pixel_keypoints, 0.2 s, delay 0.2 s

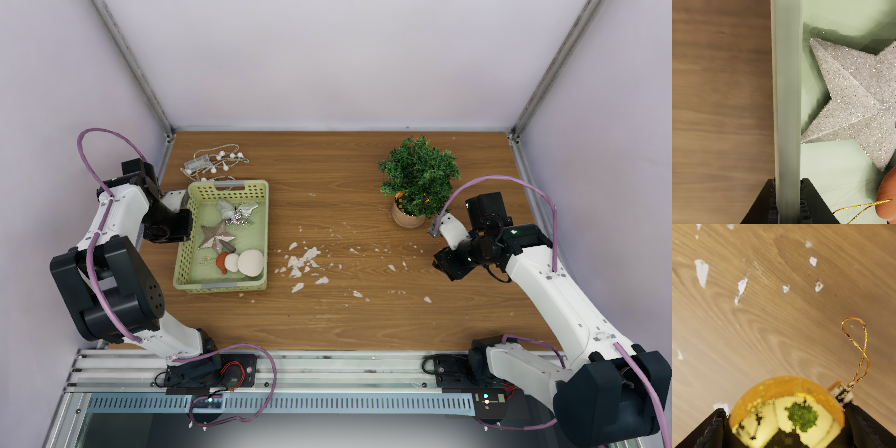R 254 81 808, -23 21 95, 79 -53 31, 47. L -377 31 864, 5 37 93, 100 -9 -2, 6. Camera 849, 0 -51 -86

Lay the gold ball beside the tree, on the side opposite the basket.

R663534525617553521636538519 L324497522354524517347525518
